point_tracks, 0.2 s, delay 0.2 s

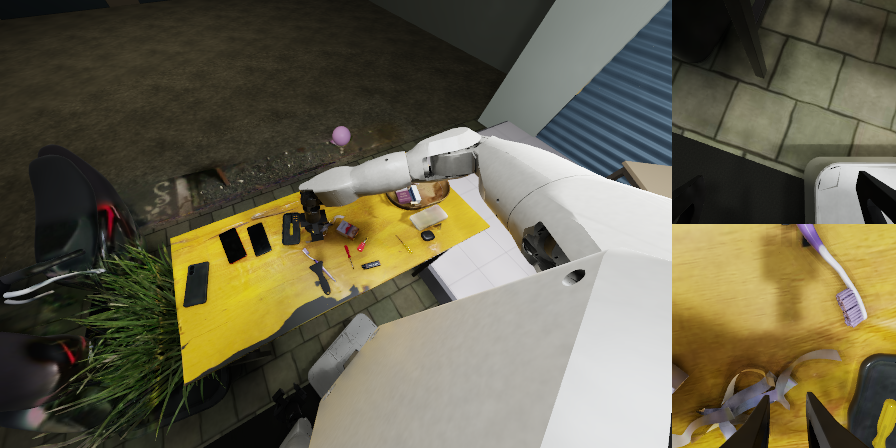R -87 30 838, 1 61 79, -97 19 -13, 22. L -224 788 928, -42 6 90, 70 -61 37, 89. Base. Head -45 60. Camera 825, 1 -50 -86
0: (312.2, 212.3, 0.743)
1: (320.2, 230.3, 0.840)
2: (310.3, 232.2, 0.835)
10: (293.6, 414.8, 0.819)
11: (296.7, 383.4, 0.948)
12: (278.1, 405.3, 0.907)
base: (0.000, 0.000, 0.000)
head: (-0.788, 1.042)

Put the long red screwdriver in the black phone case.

0: (326.7, 217.1, 0.734)
1: (333.1, 234.7, 0.831)
2: (323.5, 237.0, 0.825)
10: (293.6, 414.7, 0.819)
11: (296.7, 383.4, 0.948)
12: (278.1, 405.3, 0.907)
head: (-0.788, 1.040)
